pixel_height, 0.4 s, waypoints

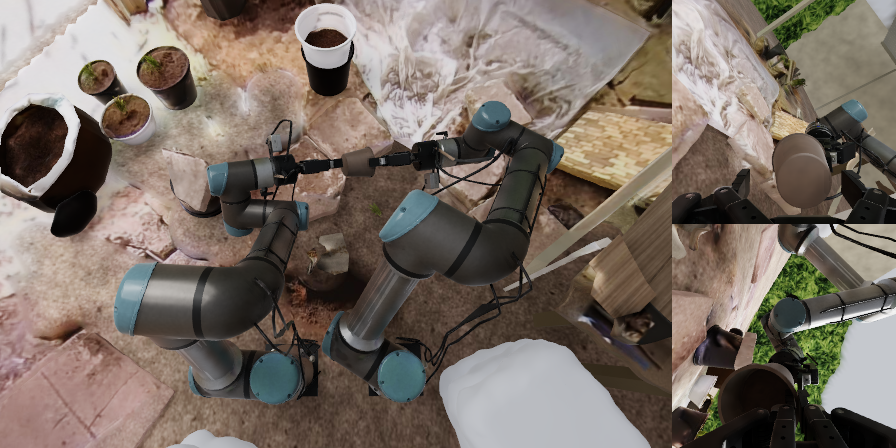R 86 912 441, -98 -11 -18, 17 -90 -40, 7. L -8 928 448, 93 25 26, 34 -85 -40, 88. Camera 1160, -1 96 29, 100 1 0

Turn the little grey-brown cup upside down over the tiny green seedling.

R373162248500500500493 L351164229502503499500
